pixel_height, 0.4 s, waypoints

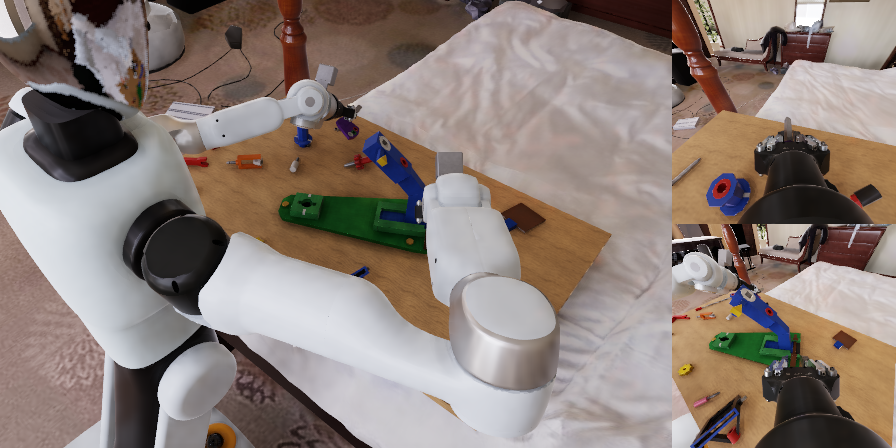R 200 767 813, 6 72 69, 100 -3 -7, 29. L 45 841 1294, 37 59 72, 90 -4 -44, 21. Camera 1003, 0 70 72, 100 0 0

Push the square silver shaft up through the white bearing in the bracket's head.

R424168341492461488499 L344118195491545501479
